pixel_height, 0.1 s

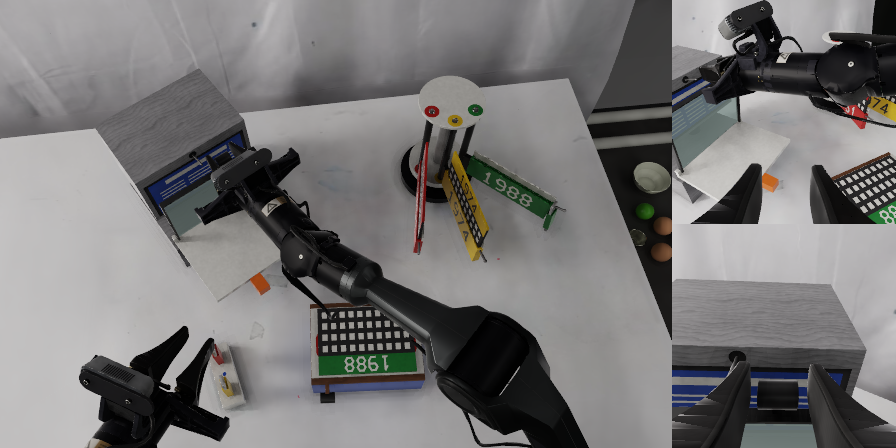R -180 700 489, -61 15 78, 79 0 62, 32. L -178 643 191, 38 29 88, 91 3 -41, 27. Camera 944, -2 88 47, 100 2 0

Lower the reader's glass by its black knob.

R225161237499500500492 L193346301500500500502
